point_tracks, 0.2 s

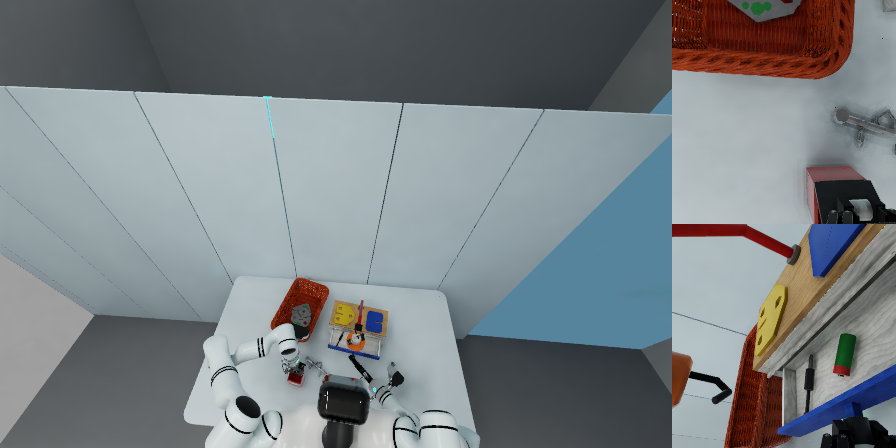R 74 598 1163, -56 -33 76, 41 69 60, 22. L -168 608 1105, -2 69 73, 96 20 -17, 18. Camera 1340, 2 -68 -73
0: (370.5, 380.4, 1.071)
1: (350.9, 357.4, 1.151)
2: (354.4, 360.9, 1.175)
10: (293.0, 359.7, 1.018)
11: (300.2, 370.0, 1.102)
12: (291.7, 367.3, 1.108)

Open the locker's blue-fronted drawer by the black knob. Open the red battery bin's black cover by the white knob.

0: (370.0, 384.9, 1.061)
1: (351.2, 362.4, 1.147)
2: (352.9, 364.1, 1.159)
10: (294.7, 355.5, 1.027)
11: (301.3, 365.9, 1.112)
12: (293.7, 363.5, 1.118)
